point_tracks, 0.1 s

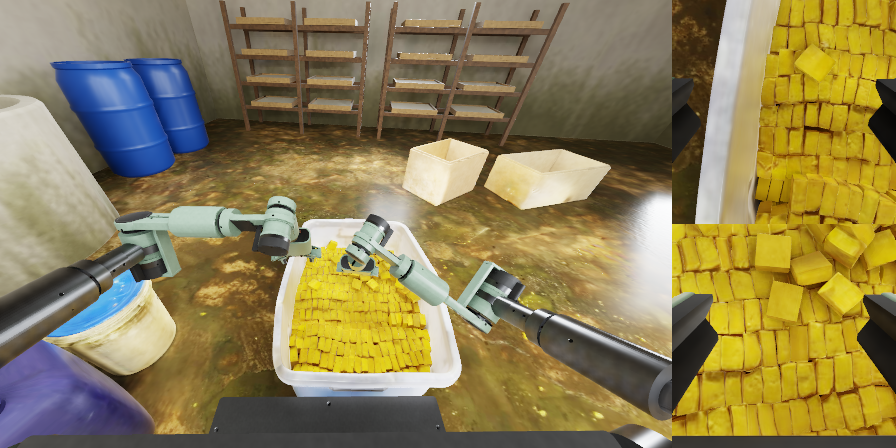R 77 169 819, 9 31 95, 99 10 -12, 63. L -123 118 749, -4 46 89, 100 -5 7, 74. Base. Camera 1027, 2 -79 -61
0: (357.4, 266.7, 0.706)
1: (345.9, 269.7, 0.825)
2: (369.2, 272.5, 0.814)
10: (294.2, 246.5, 0.643)
11: (312.8, 259.3, 0.753)
12: (284.0, 260.9, 0.746)
base: (0.000, 0.000, 0.000)

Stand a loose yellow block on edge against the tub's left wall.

0: (353.9, 274.8, 0.746)
1: (345.6, 274.2, 0.869)
2: (367.6, 278.7, 0.852)
10: (294.2, 246.5, 0.643)
11: (313.1, 259.2, 0.753)
12: (283.8, 260.9, 0.746)
